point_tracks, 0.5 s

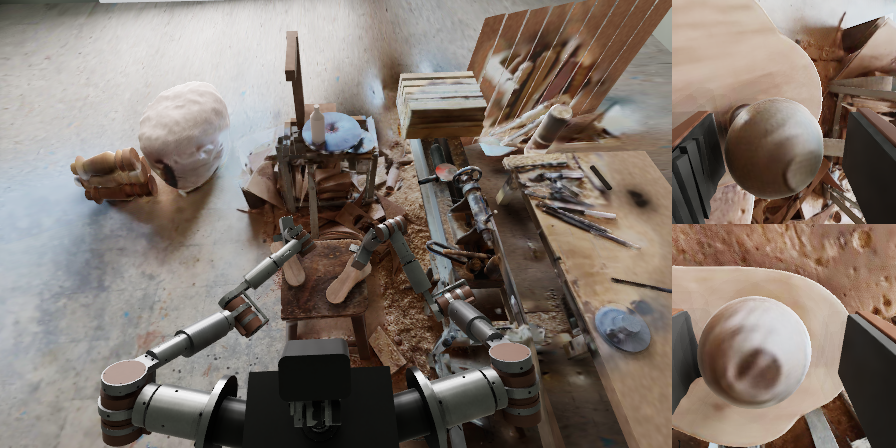R 91 138 1419, -22 39 90, 42 -79 44, 54. L -214 60 1467, -26 13 96, -18 -98 8, 48. Camera 1308, 0 -56 -83
0: (367.1, 248.4, 1.311)
1: (354.7, 265.6, 1.403)
2: (361.9, 250.3, 1.436)
10: (289.0, 235.6, 1.352)
11: (283.9, 230.5, 1.470)
12: (286.5, 246.3, 1.464)

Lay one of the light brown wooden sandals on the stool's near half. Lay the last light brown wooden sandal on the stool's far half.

0: (366.9, 248.6, 1.313)
1: (357.1, 260.0, 1.416)
2: (359.1, 255.9, 1.425)
10: (288.7, 235.7, 1.355)
11: (284.6, 236.2, 1.470)
12: (285.4, 240.9, 1.469)
